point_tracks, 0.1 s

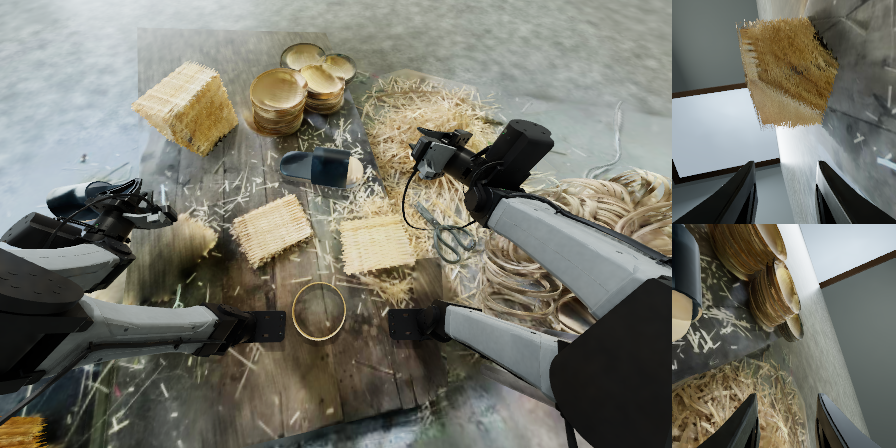R 192 -197 453, -57 -67 48, 25 -70 -67, 34. L -483 -89 486, 3 -85 53, -10 53 84, 36. Camera 631, 1 -36 -93
0: (464.1, 166.2, 0.395)
1: (412.4, 150.4, 0.471)
2: (425.0, 127.1, 0.435)
10: (111.3, 229.9, 0.422)
11: (150.1, 195.7, 0.510)
12: (133.3, 180.3, 0.462)

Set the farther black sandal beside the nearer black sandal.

0: (464.3, 166.1, 0.395)
1: (412.4, 150.6, 0.472)
2: (425.0, 126.9, 0.435)
10: (137.5, 198.3, 0.458)
11: (181.6, 174.6, 0.547)
12: (168.3, 157.9, 0.501)
